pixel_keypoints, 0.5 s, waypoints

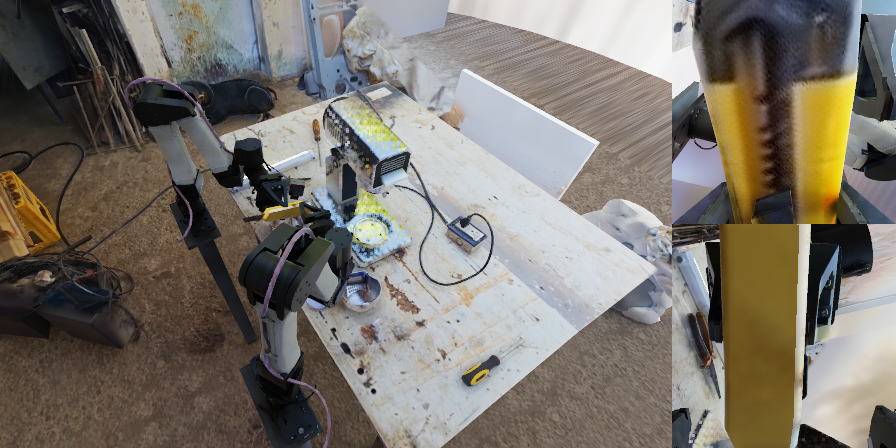R -87 -15 877, -55 -63 54, 21 -73 -65, 73. L -139 -36 897, 53 66 -53, 24 -72 -65, 38. Camera 841, 0 -65 -76

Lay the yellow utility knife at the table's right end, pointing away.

R484523536458496531463458540 L428438500447475514446483486
